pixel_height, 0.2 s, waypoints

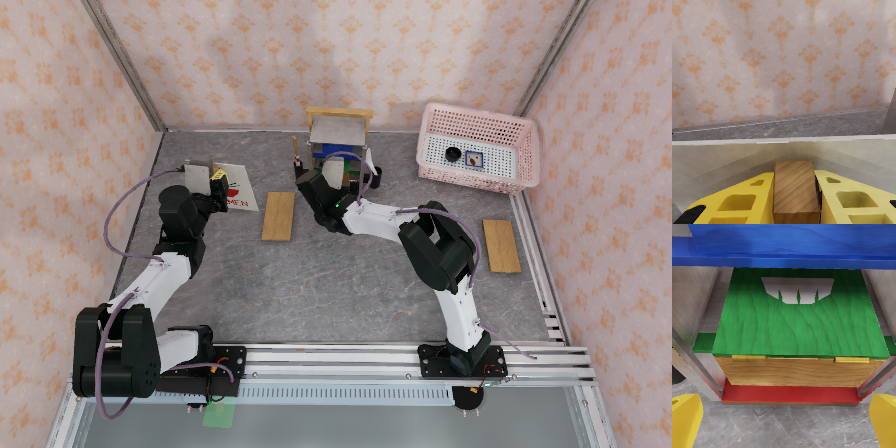R -3 822 609, 8 49 87, 100 -1 -8, 86. L -283 709 551, 13 15 98, 99 0 -13, 18. Camera 939, 1 86 50, 100 -1 0

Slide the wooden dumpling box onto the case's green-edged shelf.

R334178143520502503501 L215174230500500500482
